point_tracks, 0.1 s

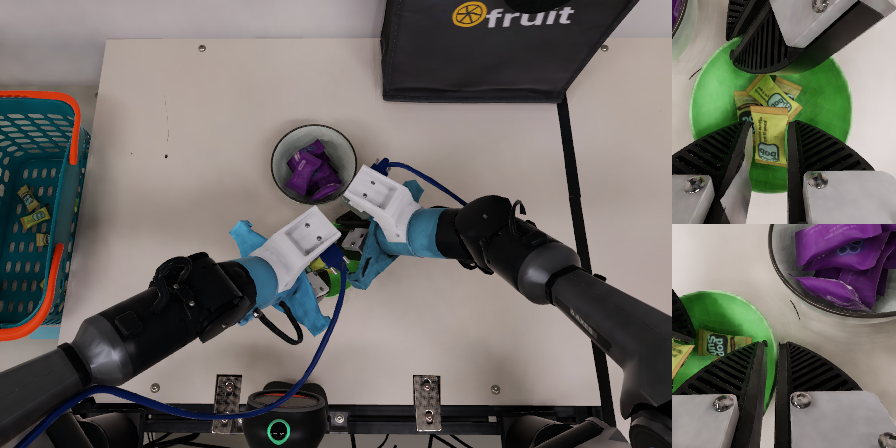R 8 8 676, -63 -1 77, 50 -77 40, 6. L -35 60 648, 35 -3 93, 65 73 -22, 22. Camera 847, -1 -27 -96
0: (403.4, 231.5, 0.583)
1: (336.8, 236.9, 0.671)
2: (345.9, 222.6, 0.682)
10: (267.6, 280.0, 0.536)
11: (320.1, 279.1, 0.643)
12: (300.6, 256.1, 0.652)

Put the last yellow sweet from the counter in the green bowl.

0: (403.4, 231.6, 0.583)
1: (337.9, 235.2, 0.672)
2: (344.8, 224.3, 0.680)
10: (268.5, 280.0, 0.534)
11: (316.2, 272.1, 0.644)
12: (307.0, 261.2, 0.648)
